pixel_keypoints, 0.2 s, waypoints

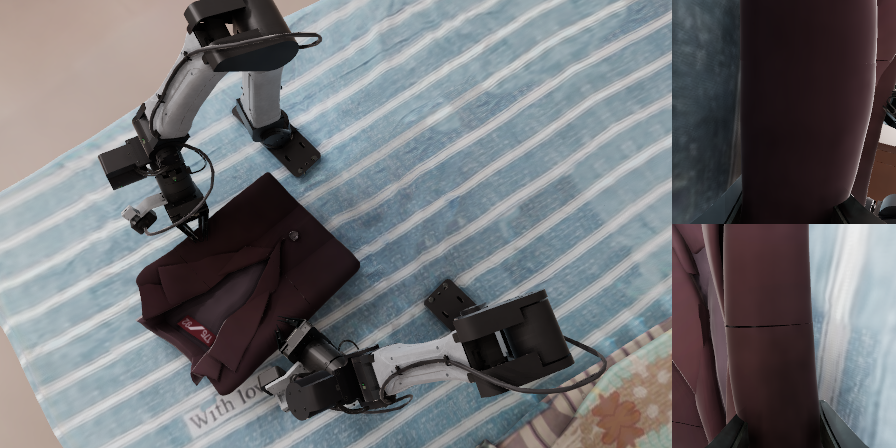R -254 23 1009, 25 86 45, -40 -33 85, 30. L -95 184 973, -65 -38 65, -42 -54 -73, 30. Camera 1245, 0 -19 -98

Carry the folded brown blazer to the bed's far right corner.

R319415447349512452349507429 L460715434416648449421656427
